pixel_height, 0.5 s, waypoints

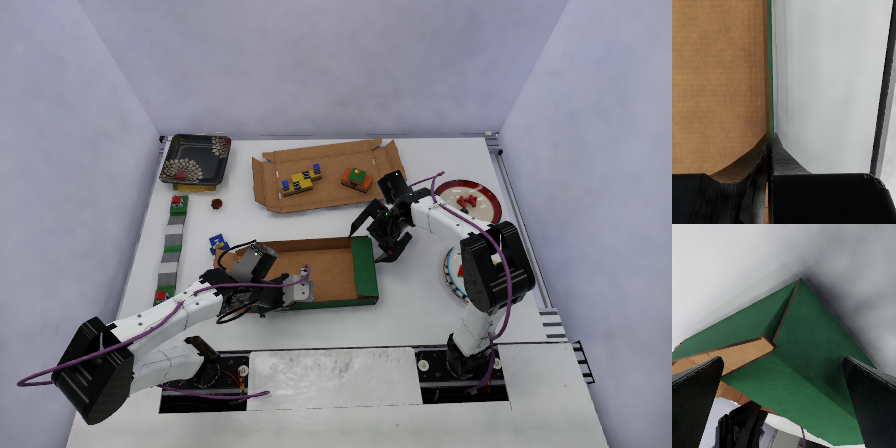R 84 886 462, -37 92 14, 72 38 -58, 92. L -118 909 303, 62 78 8, 7 4 -100, 2. Camera 953, 0 86 51, 100 -1 0

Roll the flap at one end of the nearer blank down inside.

R365245078518476521500 L288308041501505501498
